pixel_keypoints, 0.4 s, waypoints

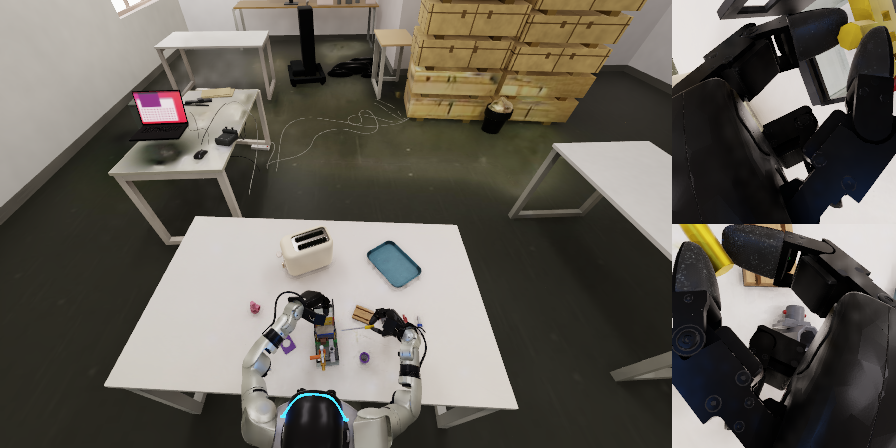R 135 379 1001, -85 43 30, -10 -70 71, 11, tips 6 77 128, 5 96 125, -40 44 61. L -49 350 1029, 38 82 43, -61 58 -55, 11, tips -1 -78 128, -1 -93 130, -41 -42 56. Camera 1088, 0 -67 -74

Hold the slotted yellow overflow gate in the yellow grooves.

R566637500537657504535649496t500500500i500500500 L473596467485633473489627467i500500500
